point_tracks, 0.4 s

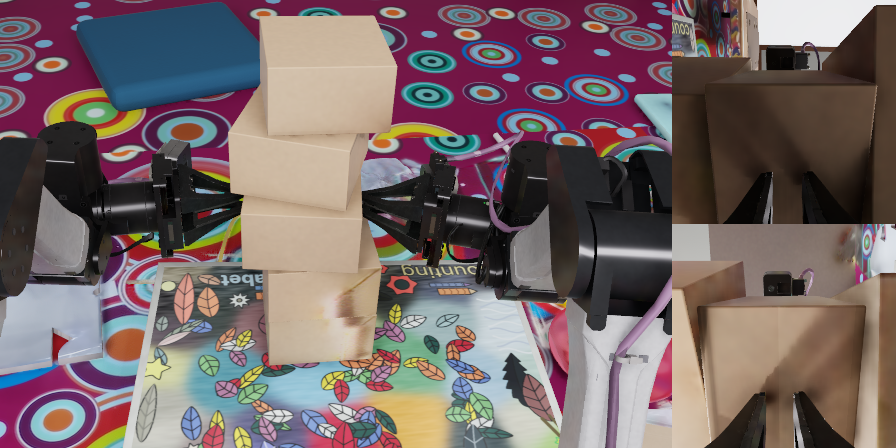R 39 -22 870, -97 -18 15, -5 79 61, 13. L -113 -27 868, 98 -8 19, 5 -80 -60, 13. Camera 714, 5 -78 -63
0: (476.1, 223.0, 0.852)
1: (371.3, 192.4, 0.860)
2: (369.1, 215.9, 0.880)
10: (126.9, 209.1, 0.845)
11: (235.7, 188.3, 0.858)
12: (236.6, 212.5, 0.878)

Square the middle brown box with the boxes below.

0: (475.4, 219.5, 0.851)
1: (370.3, 189.3, 0.858)
2: (368.2, 212.3, 0.878)
10: (129.6, 205.4, 0.844)
11: (238.5, 185.0, 0.857)
12: (239.4, 208.7, 0.877)
